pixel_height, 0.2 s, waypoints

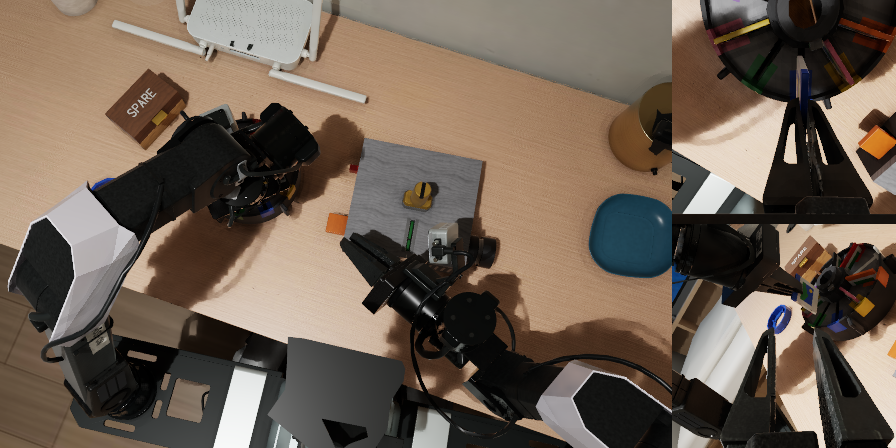R 23 747 143, -73 10 68, 49 77 41, 22. L -120 804 235, -7 97 25, 91 -4 40, 3. Camera 929, 0 98 22, 100 0 0

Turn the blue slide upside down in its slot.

R354244182500500500501 L252190118499500502497
